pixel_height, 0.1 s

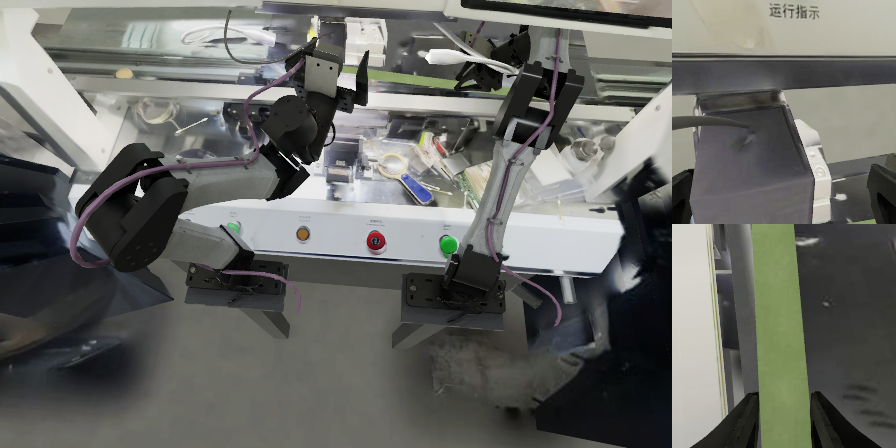R 295 701 668, -61 78 14, 24 2 97, 26. L 5 490 533, 32 -25 92, 95 1 -33, 90. Camera 826, 0 92 40, 100 0 0

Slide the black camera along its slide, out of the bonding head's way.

R460081127501500502474
